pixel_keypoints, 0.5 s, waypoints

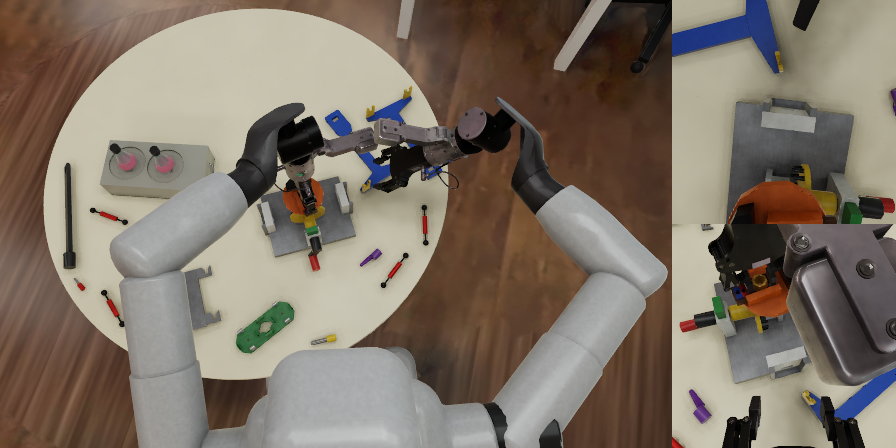R 95 -109 1082, -66 21 72, 2 -95 30, 51. L -68 -62 1117, 2 32 95, 40 86 -30, 24. Camera 1176, -2 -33 -94

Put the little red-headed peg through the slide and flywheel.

R590389500546442497547393502 L422411427435459436428437435
